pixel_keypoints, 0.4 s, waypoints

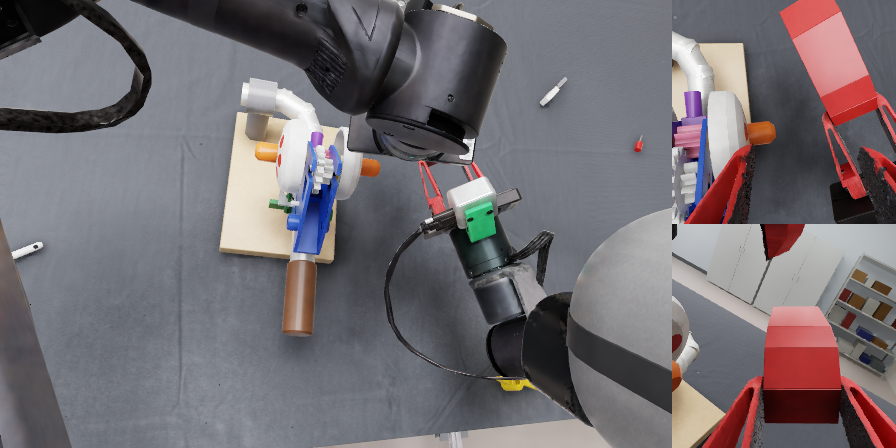R 122 -75 587, -34 -92 22, 92 -37 -11, 36. L 71 -84 513, 8 -4 100, 99 13 -7, 54. Camera 700, 24 -32 -92

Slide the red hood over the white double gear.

R645547500596408497612399504 L612379525626356513560390518
